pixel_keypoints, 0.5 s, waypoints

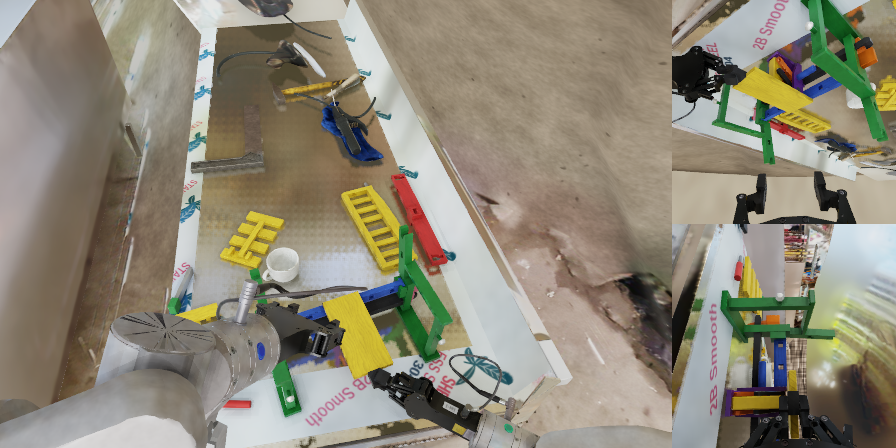R 70 228 617, -88 -35 33, -1 -68 -73, 10. L -30 113 495, 32 6 95, -90 -28 32, 47. Camera 694, 0 -68 -73

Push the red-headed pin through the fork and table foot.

R627797501546745512549724489 L424676500449629501502661498
